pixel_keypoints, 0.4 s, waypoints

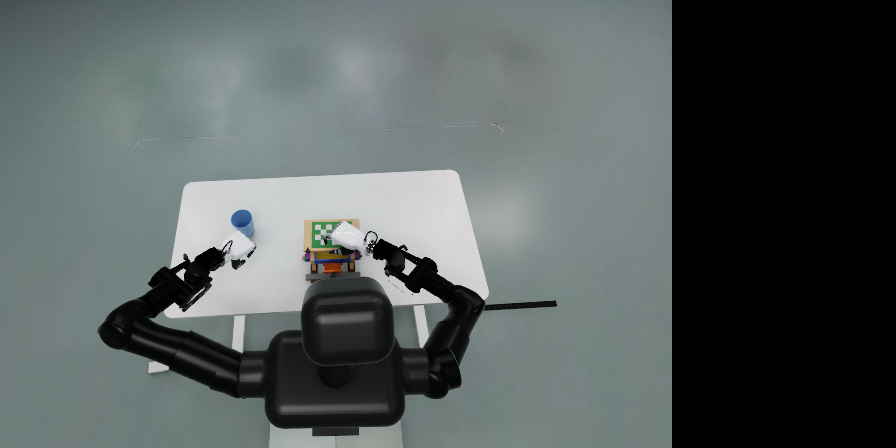R -25 82 1262, -74 48 47, -56 -83 -4, 27, tips -45 122 184, -47 171 203, -49 123 148, -68 130 138, -88 137 128. L -299 117 1229, 15 54 83, 56 -73 38, 12, tips 36 116 189, 39 166 199, 43 125 148, 65 130 140, 85 134 133. Camera 1309, 0 -47 -88

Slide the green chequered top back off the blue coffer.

R519512497498547497488526497t500501500i500500500 L398525500414548498410555502t500499500i500500500
